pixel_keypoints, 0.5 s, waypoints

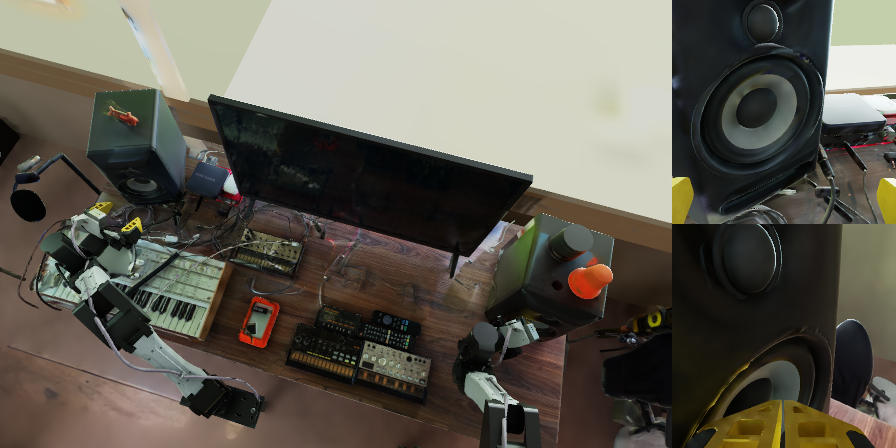R 491 265 1106, 95 -24 22, 30 89 -35, 0. L -595 -28 1216, 47 -77 43, 88 43 -19, 93. Camera 1258, 2 -40 -92

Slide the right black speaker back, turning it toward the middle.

R643649499681620501685631502 L257536500305499499271471501
